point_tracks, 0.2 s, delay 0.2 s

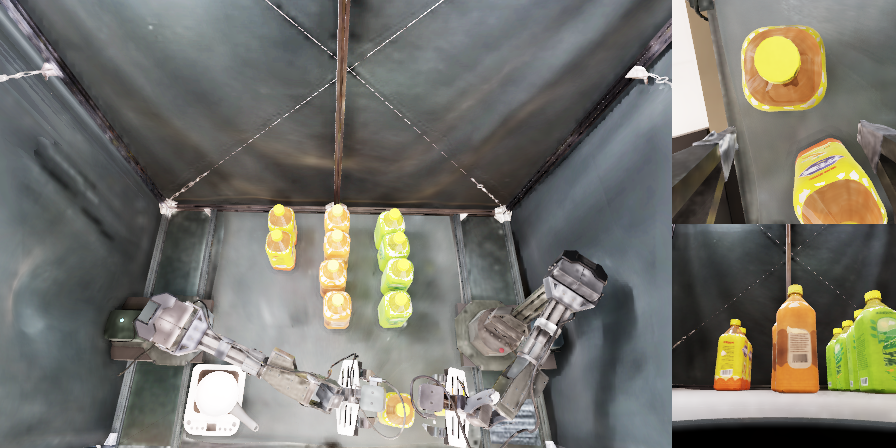R 212 426 917, -47 38 79, 16 -85 51, 69. L 94 414 925, 70 38 60, 10 -89 45, 69. Camera 1251, 2 -43 -90
0: (464.6, 405.6, 0.821)
1: (426.2, 427.6, 0.894)
2: (427.8, 386.5, 0.939)
10: (340.5, 393.7, 0.853)
11: (376.8, 379.8, 0.945)
12: (374.8, 420.7, 0.906)

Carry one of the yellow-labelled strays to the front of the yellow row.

0: (467.2, 414.8, 0.824)
1: (428.0, 432.2, 0.903)
2: (429.8, 390.9, 0.942)
10: (343.2, 398.8, 0.857)
11: (379.0, 383.5, 0.950)
12: (376.9, 424.4, 0.912)
